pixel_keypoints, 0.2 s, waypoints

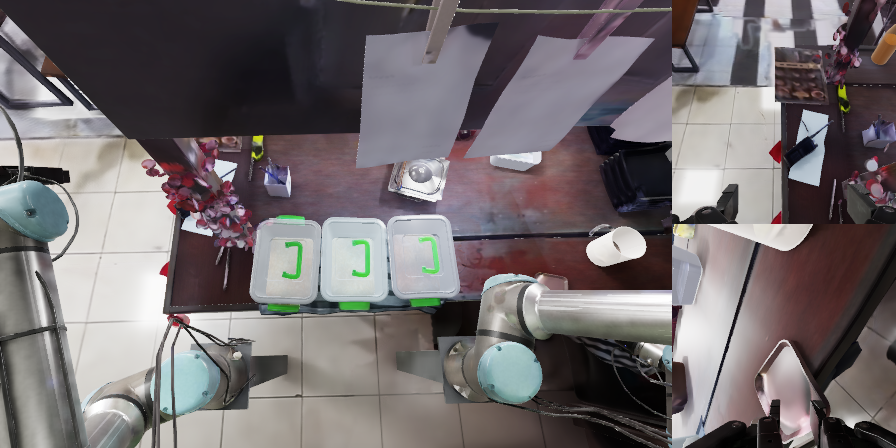R 713 241 1019, -43 -36 83, 38 76 53, 28. L -542 -86 644, 0 -12 99, 100 -3 0, 87. Camera 1094, 0 -35 -94

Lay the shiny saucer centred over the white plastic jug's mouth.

R787665501742619501741632497 L147430500240430500181432500
